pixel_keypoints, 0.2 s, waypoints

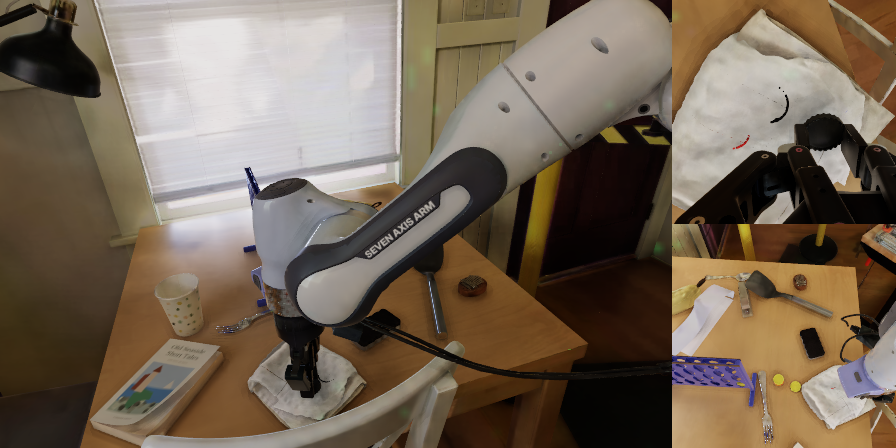R -44 260 671, 8 89 45, -13 45 -88, 30. Camera 595, -7 -88 -47

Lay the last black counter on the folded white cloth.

R460652504469728488468743528
